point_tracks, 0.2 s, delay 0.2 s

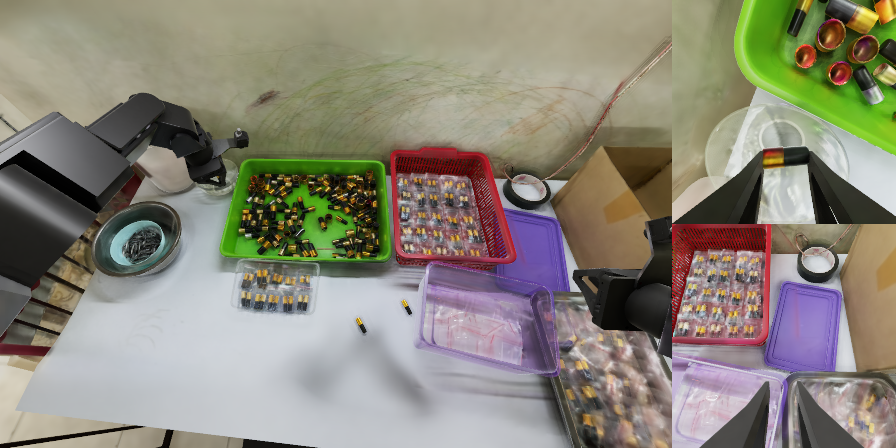R 367 77 435, 3 -20 98, 100 3 -2, 20. L -277 -111 705, 6 37 93, 39 85 -36, 33. Base. Camera 593, 0 -50 -86
0: (678.7, 319.4, 0.317)
1: (574.2, 276.7, 0.435)
2: (602.3, 277.7, 0.434)
10: (192.8, 145.8, 0.594)
11: (221.5, 186.0, 0.695)
12: (215.9, 168.1, 0.715)
base: (0.000, 0.000, 0.000)

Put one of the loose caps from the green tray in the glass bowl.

0: (678.6, 319.3, 0.317)
1: (573.8, 276.7, 0.435)
2: (602.7, 277.7, 0.434)
10: (196.4, 150.1, 0.608)
11: (224.4, 191.4, 0.706)
12: (217.4, 169.7, 0.731)
